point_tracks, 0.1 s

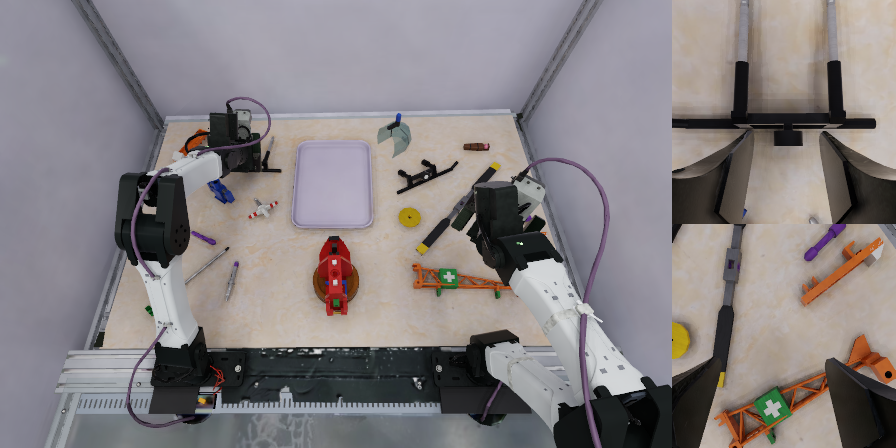R 327 11 789, 41 -27 87, 82 52 -22, 87. L -248 -174 1029, 6 -29 96, 100 5 -5, 54. Camera 855, -2 -49 -87
0: (484.1, 247.2, 0.684)
1: (464.6, 216.4, 0.801)
2: (509.8, 242.3, 0.777)
10: (234.2, 168.6, 0.915)
11: (261.2, 163.2, 1.027)
12: (235.4, 162.1, 1.031)

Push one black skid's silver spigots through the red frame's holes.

0: (484.1, 247.2, 0.684)
1: (464.6, 216.4, 0.801)
2: (509.9, 242.2, 0.777)
10: (235.6, 170.5, 0.922)
11: (262.1, 164.6, 1.035)
12: (236.6, 163.6, 1.039)
